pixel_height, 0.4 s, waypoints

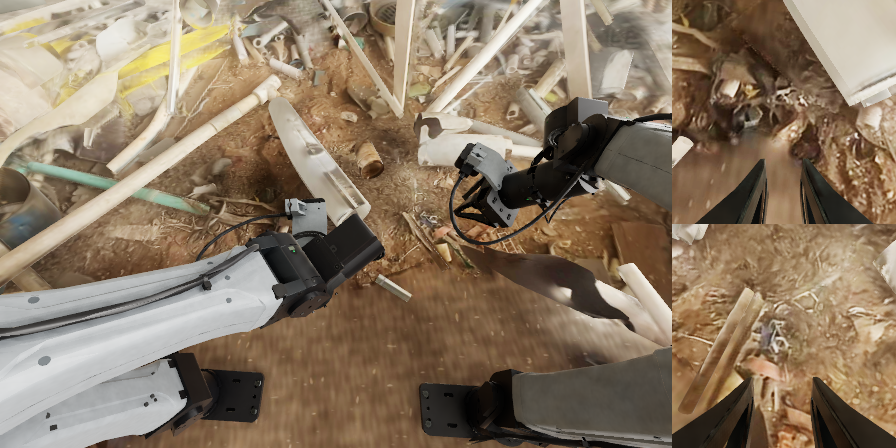R 241 454 273, -41 87 27, 57 1 82, 39. L -53 478 190, -9 82 57, 99 3 11, 25. Camera 544, -1 89 46, 100 1 0

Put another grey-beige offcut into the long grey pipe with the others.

R428280066502499499501 L254271054499564497499
